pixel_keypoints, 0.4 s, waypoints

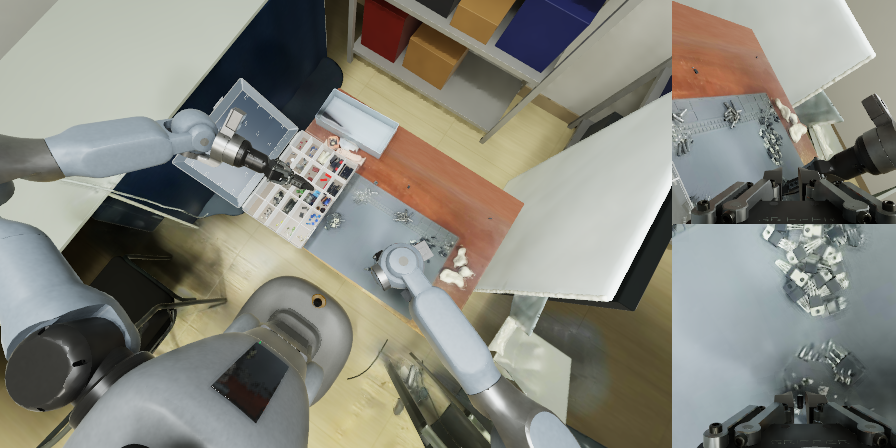R 140 135 873, 1 17 99, 47 87 -15, 10. L -67 -95 726, 87 40 29, 8 47 -88, 13. Camera 896, -1 -18 -98

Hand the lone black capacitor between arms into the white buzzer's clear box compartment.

R551565498543561498546570500 L431414500474448505474443495
